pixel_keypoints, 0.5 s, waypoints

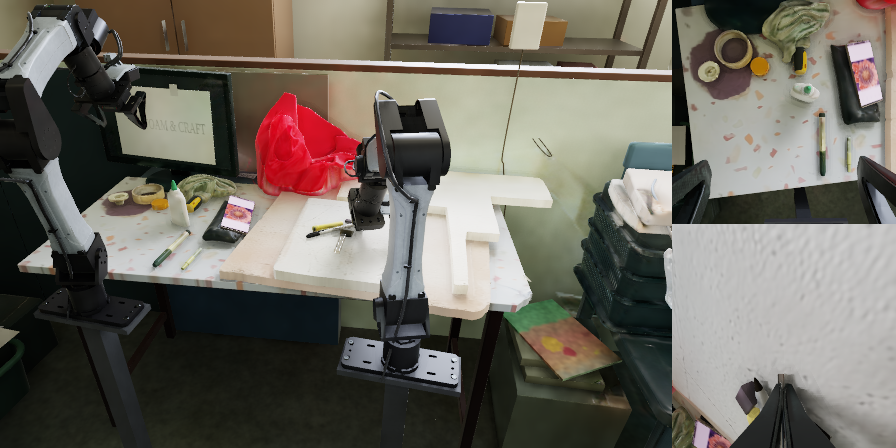R 57 4 1125, -14 51 85, 16 86 -49, 3. L -473 -226 1037, 10 55 83, 98 10 -19, 98. Camera 630, 1 -86 -50

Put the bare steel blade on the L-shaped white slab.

R535432476524471478524479482 L259283500313350499263345501
